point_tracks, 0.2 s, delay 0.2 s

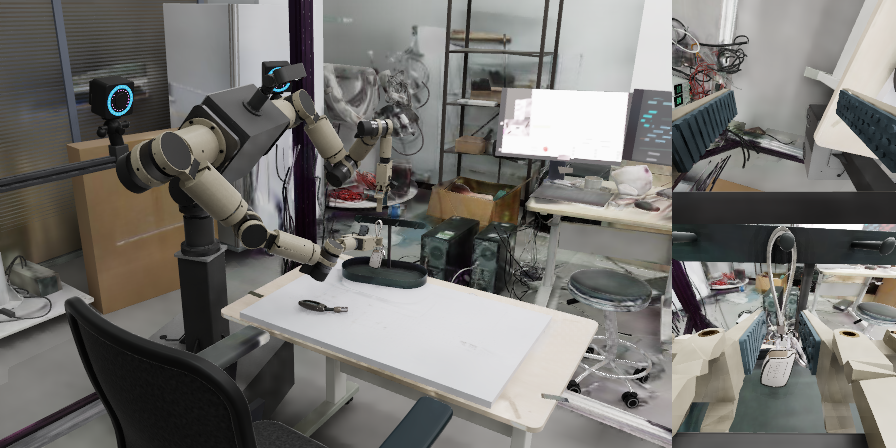R 132 51 2046, 44 -5 90, 89 11 -43, 28. L 175 -60 2317, -3 94 33, -31 30 -90, 76. Camera 884, 0 -94 -34
0: (360.7, 241.9, 1.938)
1: (368.7, 238.3, 2.056)
2: (381.7, 240.0, 2.035)
10: (383.8, 177.9, 2.277)
11: (378.8, 211.9, 2.274)
12: (385.0, 204.9, 2.360)

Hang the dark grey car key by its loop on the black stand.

0: (357.2, 242.6, 1.912)
1: (363.5, 238.9, 2.033)
2: (380.7, 241.2, 2.006)
